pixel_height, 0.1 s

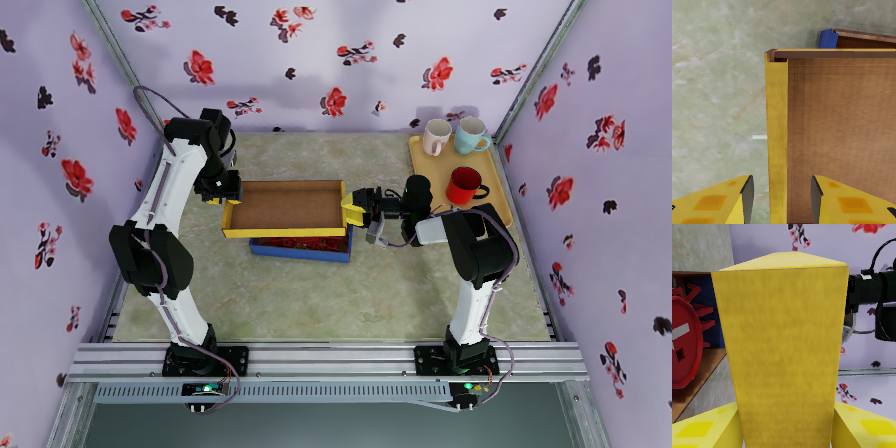R 34 782 510, -100 1 -2, -1 -100 3, 41. L -258 749 513, 1 100 8, 100 -1 3, 29. Camera 949, 1 86 51, 100 -1 0

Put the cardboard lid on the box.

R345209166500500500496 L210199229508500500501
